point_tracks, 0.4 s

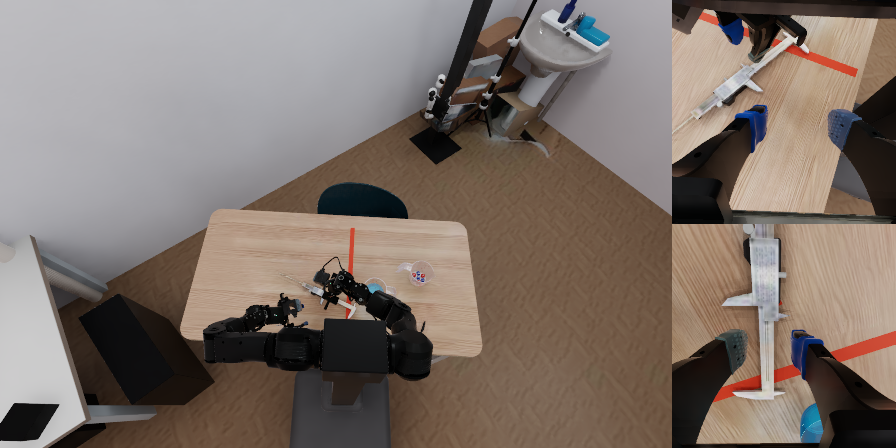R -18 266 1316, -19 38 91, 42 -80 42, 38. L -118 326 1209, 73 12 67, 28 85 -45, 55. Camera 1347, 0 -47 -88
0: (337.3, 285.9, 1.207)
1: (328.2, 299.1, 1.303)
2: (334.4, 285.9, 1.328)
10: (274.1, 317.3, 1.128)
11: (305.3, 325.4, 1.192)
12: (300.5, 305.1, 1.226)

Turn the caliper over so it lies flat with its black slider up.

0: (337.9, 290.3, 1.226)
1: (330.2, 302.9, 1.324)
2: (335.7, 291.4, 1.345)
10: (274.1, 317.3, 1.128)
11: (305.3, 325.4, 1.192)
12: (300.4, 305.0, 1.226)
